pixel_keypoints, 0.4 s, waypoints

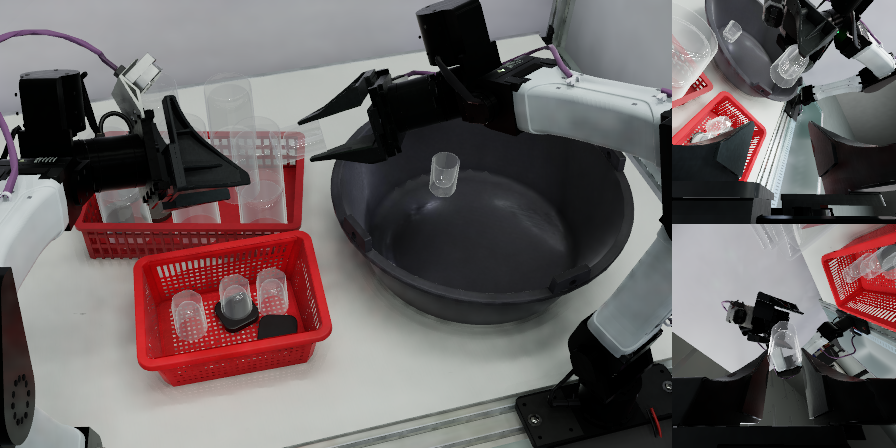R -23 -100 950, -94 22 26, 29 91 28, 40. L -121 -47 924, 90 -15 41, 38 -18 -91, 75. Camera 885, 0 -69 -72

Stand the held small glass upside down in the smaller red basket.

R583309488473316464476342455 L296443482407362473395405473
